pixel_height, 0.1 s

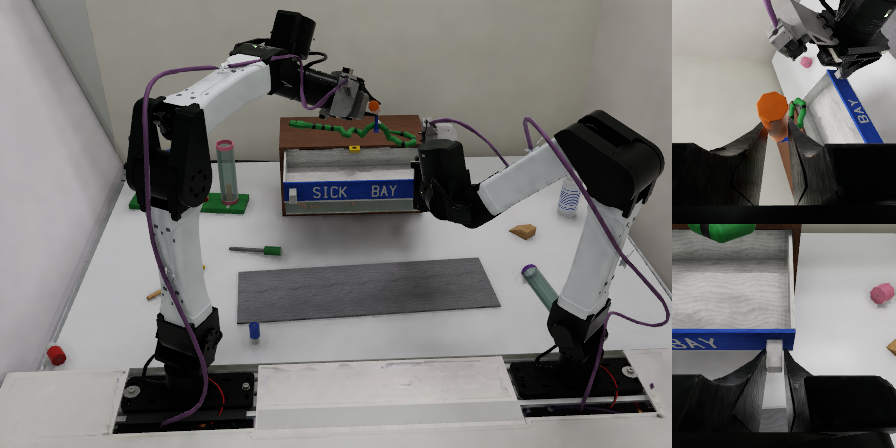R 174 676 1145, -5 23 97, 100 0 5, 14. L 66 487 1104, 93 36 11, -28 86 -42, 18. Camera 822, 0 55 84, 100 0 0

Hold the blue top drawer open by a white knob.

R426190146500500500486 L375109333498500502482
